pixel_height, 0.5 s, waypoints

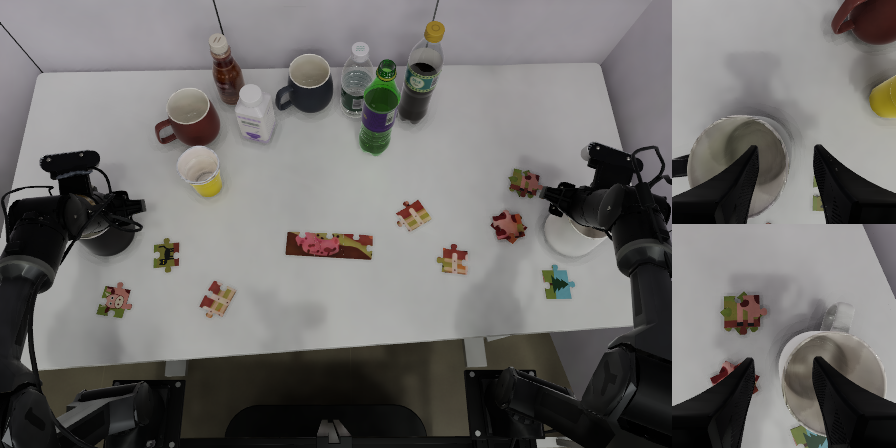R 416 752 320, 14 90 42, 94 2 -35, 46. L -361 753 306, -8 90 43, 99 1 17, 45. Camera 848, 2 94 35, 100 -2 0

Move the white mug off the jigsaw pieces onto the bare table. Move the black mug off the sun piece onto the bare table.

R565210076499498499499 L116213078500500499499
